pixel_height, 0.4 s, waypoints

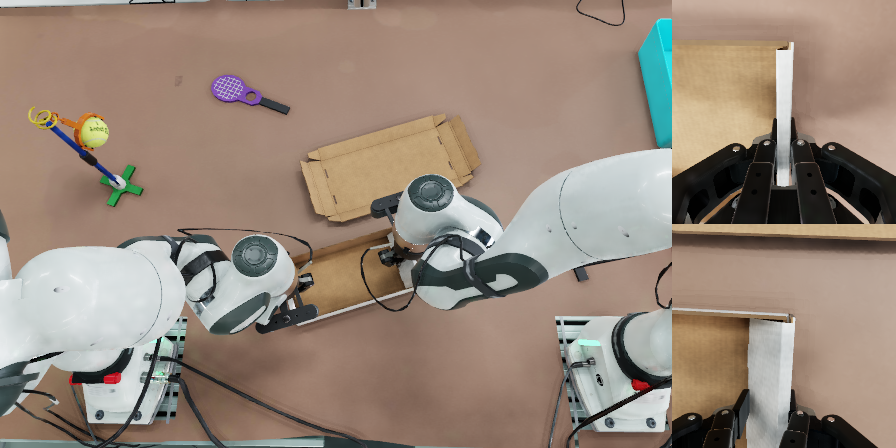R 115 1006 259, -2 100 -3, 95 3 32, 36. L -152 1014 184, 1 100 1, -96 1 -29, 9. Camera 1036, -4 94 33, 100 4 0

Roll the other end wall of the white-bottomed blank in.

R402259034503501499501 L289294022500500500491
